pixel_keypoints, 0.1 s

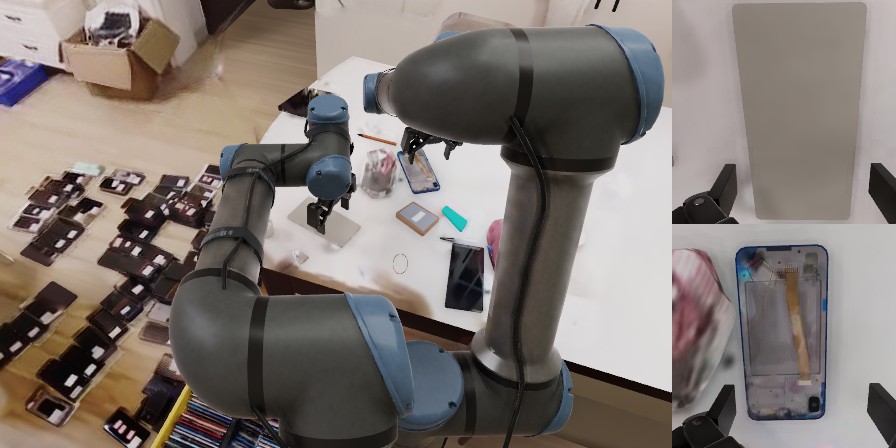R 234 -162 1093, 0 63 78, 98 -14 11, 88. L -6 -9 1013, 2 64 77, 61 -62 50, 87. Camera 818, -1 -62 -78

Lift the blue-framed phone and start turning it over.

R600348500571409500612401500 L496432487512466491482511487
